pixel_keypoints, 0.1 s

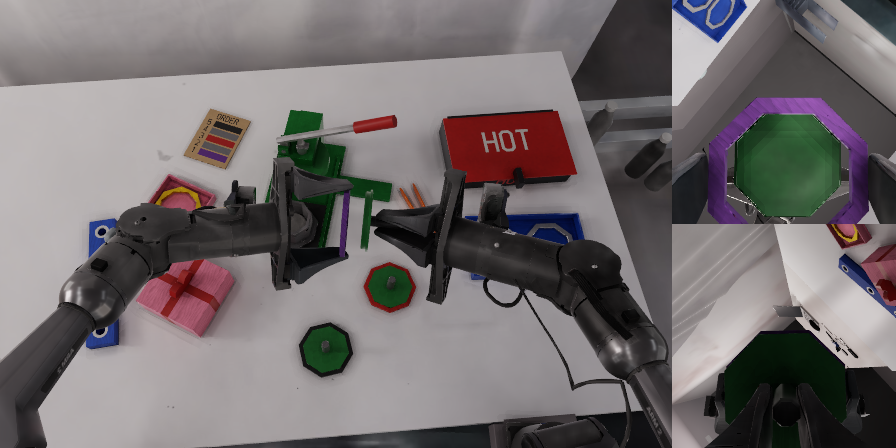R 63 0 630, -89 -25 39, -7 91 42, 12. L 1 -5 633, 94 -10 34, 5 -91 -41, 81. Camera 860, 0 -42 -91

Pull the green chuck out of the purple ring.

R664546495563494498561519491 L379507505482444514475544510
